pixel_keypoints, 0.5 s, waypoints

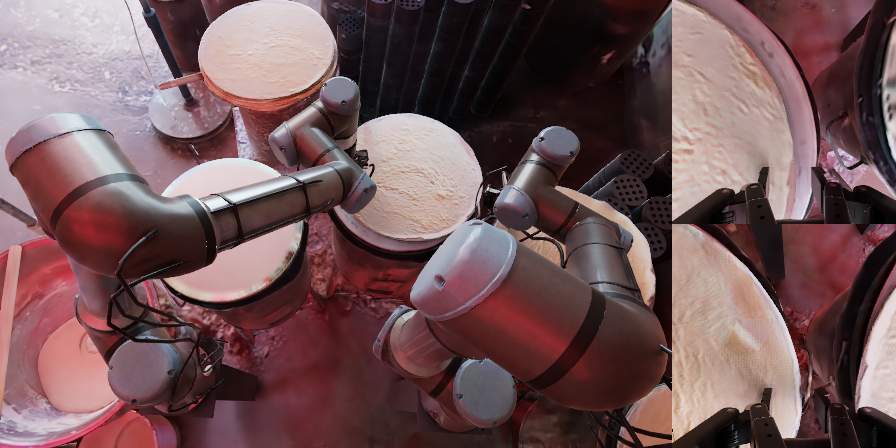R 407 -14 1032, 3 41 91, -85 -47 24, 44. L 7 -123 1071, -1 39 92, -99 11 -6, 44. Camera 1775, 1 -39 -92

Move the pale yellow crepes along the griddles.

R681458503676502503652484503 L504391503489431502516427503
